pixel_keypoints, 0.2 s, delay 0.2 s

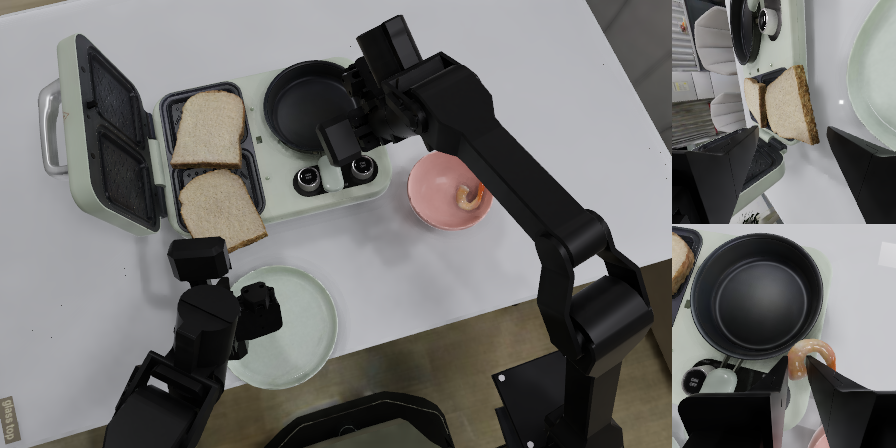R 50 -146 742, -25 -9 96, 88 -43 19, 16. L -156 54 665, -6 -59 80, 5 80 60, 64. Camera 766, -1 -32 -95

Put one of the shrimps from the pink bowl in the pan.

R526302513488314506505299504 L370664500389597502377521498
